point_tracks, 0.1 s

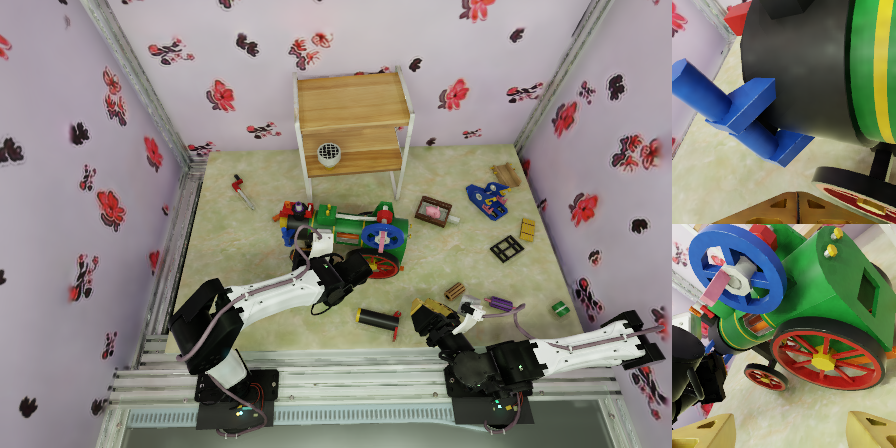R 195 178 794, -45 -68 58, 68 16 71, 46. L -90 71 910, -46 -43 78, 85 4 52, 0. Camera 961, -2 -53 -85
0: (459.0, 352.1, 0.724)
1: (416.0, 304.2, 0.771)
2: (431.2, 304.2, 0.818)
10: (320.7, 278.0, 0.817)
11: (304.2, 252.0, 0.915)
12: (297.1, 252.0, 0.904)

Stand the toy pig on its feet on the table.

0: (461.3, 343.3, 0.727)
1: (412.5, 302.2, 0.777)
2: (428.8, 300.1, 0.824)
10: (320.7, 278.0, 0.816)
11: (304.2, 252.0, 0.915)
12: (297.1, 252.0, 0.904)
